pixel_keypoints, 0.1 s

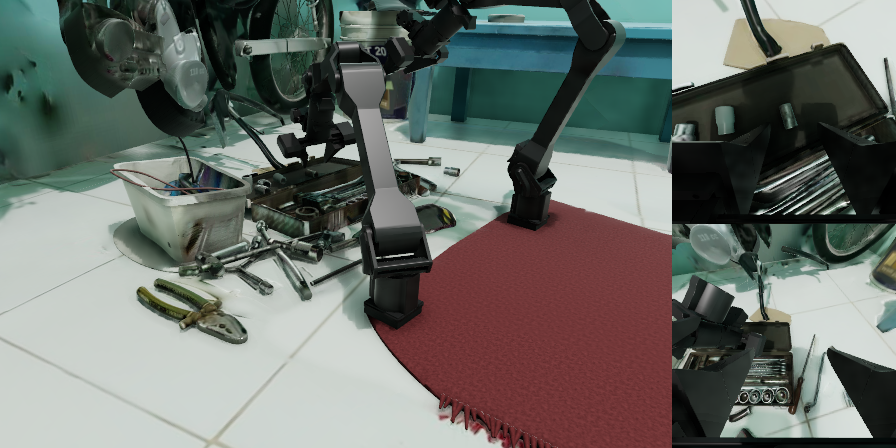R 142 -355 1107, -57 40 72, 67 -28 68, 86. L -52 -155 1182, -12 62 78, 90 -26 35, 54. Camera 409, 0 -92 -40

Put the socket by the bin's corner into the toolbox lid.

R597220500547275500573271500 L485343494492396492467401499
